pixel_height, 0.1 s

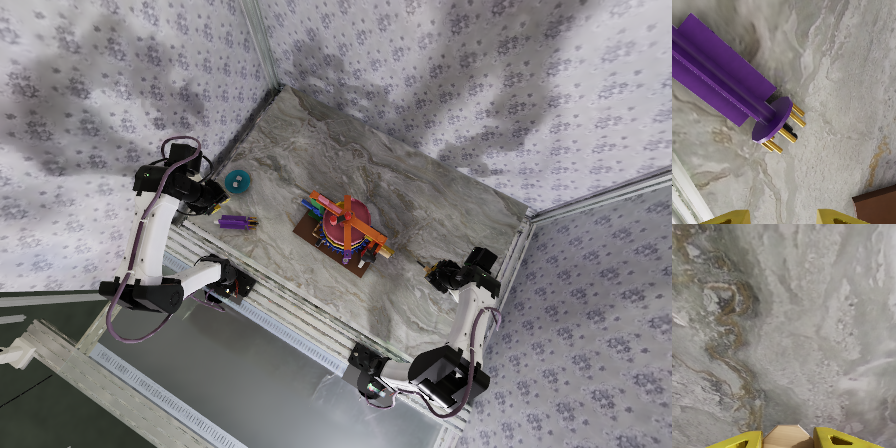R 322 874 34, -18 97 18, -68 1 -73, 15. L -351 746 239, 9 99 10, 73 -14 67, 20. Camera 942, 0 97 23, 100 0 0

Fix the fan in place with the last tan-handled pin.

R432273068500500500485 L222208179482473493499
